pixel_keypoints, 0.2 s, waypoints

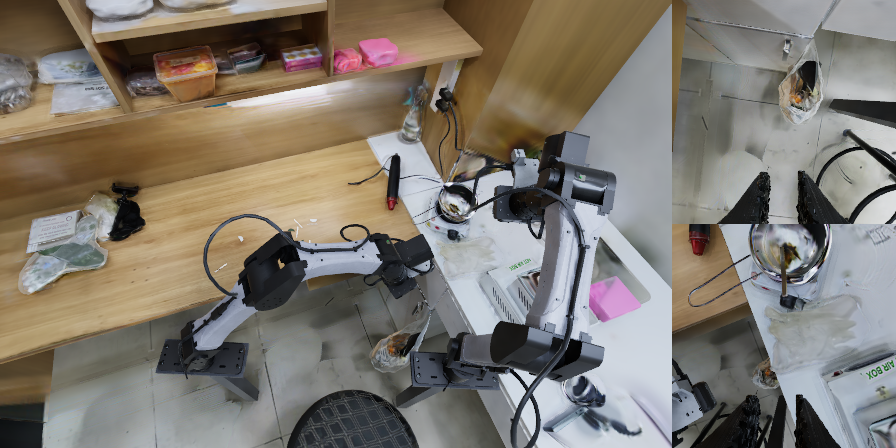R 355 -30 742, -2 10 100, 100 8 1, 20. L 177 165 941, 31 41 86, 44 74 -51, 16. Camera 917, 3 -55 -84

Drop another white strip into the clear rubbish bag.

R696466500652478500674481500 L532552505546581504536564507
